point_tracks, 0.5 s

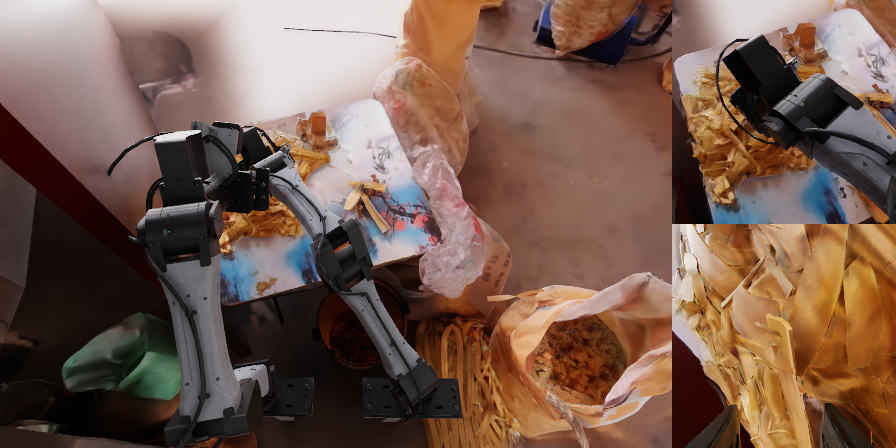R -218 -124 1080, -36 -5 93, 54 80 26, 39. L -172 -83 702, 8 -37 92, 99 10 -5, 98. Camera 974, 0 -48 -88
0: (261.7, 173.9, 0.968)
1: (246.0, 167.3, 1.072)
2: (259.2, 186.0, 1.087)
10: (209.4, 197.6, 0.591)
11: (269.5, 178.6, 0.699)
12: (201.3, 172.2, 0.705)

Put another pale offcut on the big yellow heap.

0: (260.2, 172.3, 0.965)
1: (244.0, 164.6, 1.068)
2: (257.4, 183.7, 1.085)
10: (209.3, 197.6, 0.591)
11: (269.4, 178.6, 0.699)
12: (201.3, 172.2, 0.705)
